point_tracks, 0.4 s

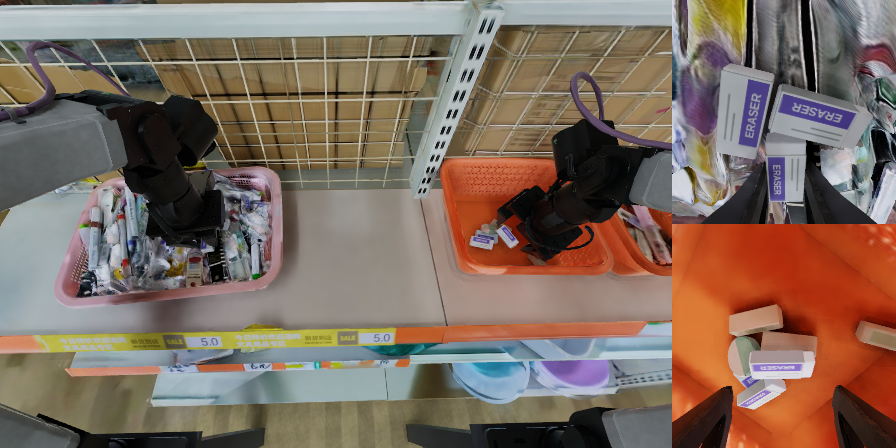R 333 18 572, -2 31 95, 58 78 -24, 58. L -218 29 516, 0 54 84, 98 -16 11, 19. Camera 554, 0 -53 -85
0: (560.6, 211.2, 0.458)
1: (499.7, 217.6, 0.582)
2: (529.9, 250.5, 0.563)
10: (175.1, 198.0, 0.415)
11: (218.2, 239.3, 0.518)
12: (194.4, 243.2, 0.514)

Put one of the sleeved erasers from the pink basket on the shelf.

0: (560.6, 211.2, 0.458)
1: (499.6, 217.5, 0.582)
2: (529.9, 250.4, 0.563)
10: (162.9, 183.1, 0.375)
11: (211.6, 228.9, 0.480)
12: (190.5, 230.8, 0.478)
